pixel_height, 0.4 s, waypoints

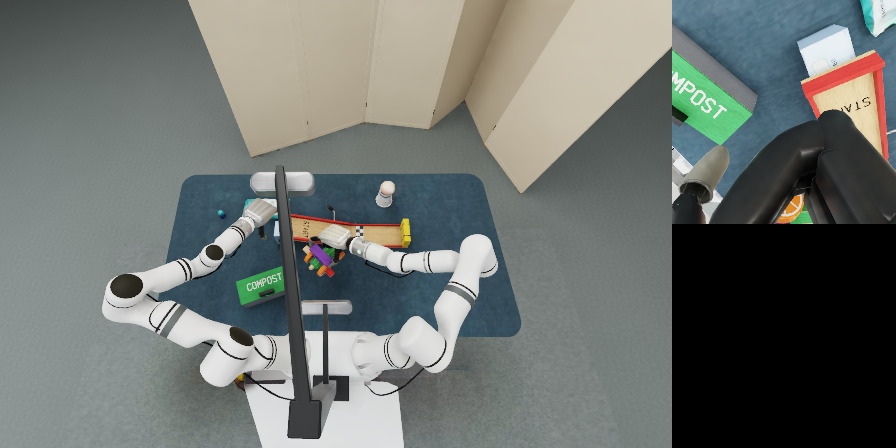R -66 1035 367, -53 70 -48, -71 -6 70, 87, tips -23 77 137, -30 156 144, -32 80 87, -42 81 67, -56 83 55. L -250 996 463, 16 98 -9, 44 1 90, 90, tips -1 75 138, 9 158 144, 18 80 84, 35 78 77, 50 82 63. Camera 1260, -2 90 43, 100 2 0

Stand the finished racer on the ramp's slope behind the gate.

R312227226490563509482t500500500i500500500m500500500 L271226263500500500506t500501499i500499500
